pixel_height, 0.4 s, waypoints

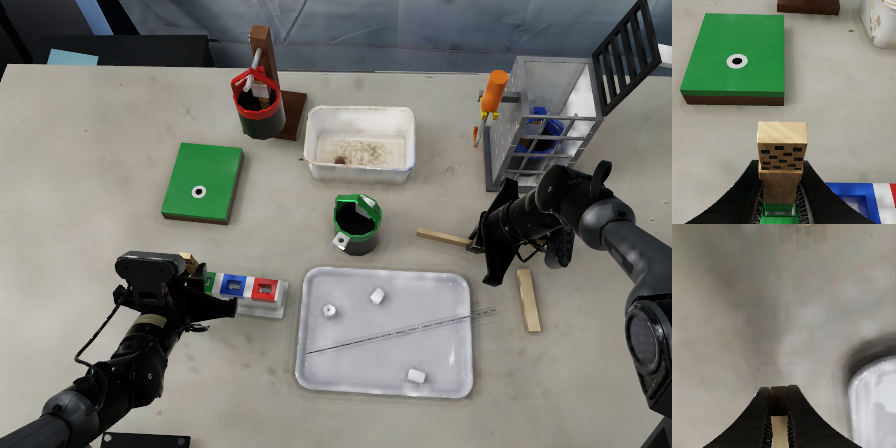R 197 804 358, -30 94 13, -27 4 -96, 7. L -226 752 297, 10 58 81, 99 0 -12, 17. Camera 850, -2 90 44, 100 3 0

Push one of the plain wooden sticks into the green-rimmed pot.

R477231058520480482493 L195275090499501500483
